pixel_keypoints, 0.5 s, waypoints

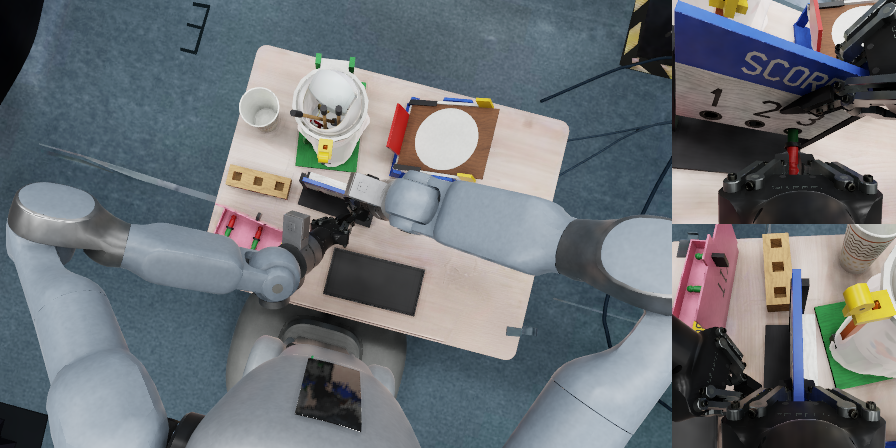R 23 -61 1020, -35 -9 93, 31 -95 2, 8. L 38 -18 1063, 51 -36 78, 86 26 -44, 11. Camera 1138, 0 -5 -100

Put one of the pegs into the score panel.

R532462501509467501511453501 L488518501520492504512488499
